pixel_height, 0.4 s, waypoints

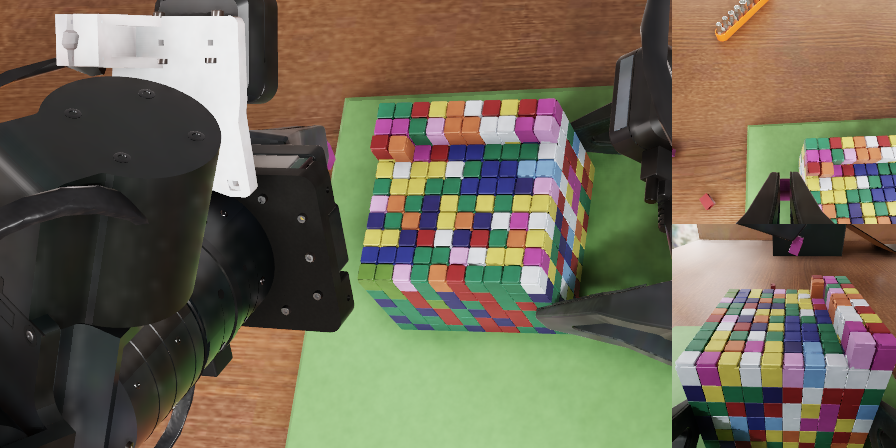R -151 670 336, -98 14 17, 17 0 99, 81. L -249 595 354, 19 62 77, 98 -2 -22, 6. Camera 698, -33 83 44, 93 37 0

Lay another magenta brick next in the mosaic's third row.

R581226028500500500498 L328166109533494496497
